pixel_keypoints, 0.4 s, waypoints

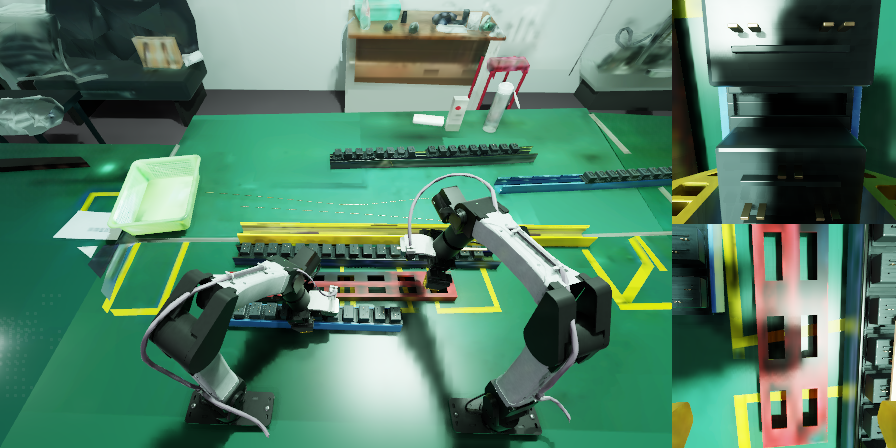R 233 108 820, -28 55 79, 2 -82 58, 93. L -73 257 879, 24 64 73, -4 76 -65, 53. Camera 876, -1 -64 -77

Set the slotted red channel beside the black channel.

R613536524593604508586546522 L460605486474658483476613494
